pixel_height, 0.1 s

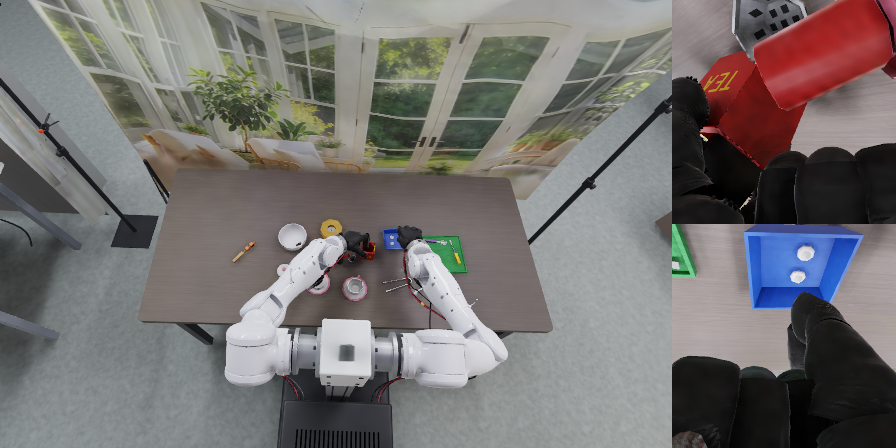R 275 1304 667, -61 75 26, -40 -1 -92, 0, tips 25 -137 185, 19 -148 181, -3 -123 118, 10 -123 107, 24 -121 99. L 140 1361 647, 68 68 -27, 12 27 96, 51, tips -34 107 201, -29 172 200, -28 122 116, -12 121 111, 6 120 103. Camera 1408, 2 87 49, 100 -2 0

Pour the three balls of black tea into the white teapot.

R390240115502506504500t500500500 L364250041500500500456t500500500i500500500
